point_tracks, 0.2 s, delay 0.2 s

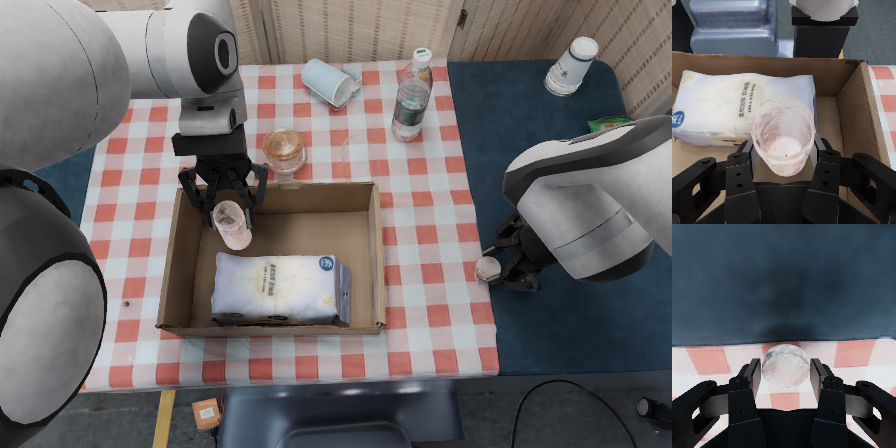R 287 75 779, -34 39 85, -1 91 -42, 43. L -167 -9 692, 3 89 45, -100 6 -5, 44. Camera 792, -1 -40 -92
0: (544.5, 241.8, 0.677)
1: (491.8, 249.1, 0.792)
2: (496.8, 282.1, 0.766)
10: (220.7, 145.9, 0.639)
11: (211.9, 219.8, 0.691)
12: (252.0, 217.4, 0.694)

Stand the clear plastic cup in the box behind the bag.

0: (537.9, 242.8, 0.697)
1: (487.6, 248.9, 0.813)
2: (492.3, 281.0, 0.788)
10: (238.0, 173.1, 0.730)
11: (227.7, 236.0, 0.783)
12: (262.8, 235.6, 0.782)
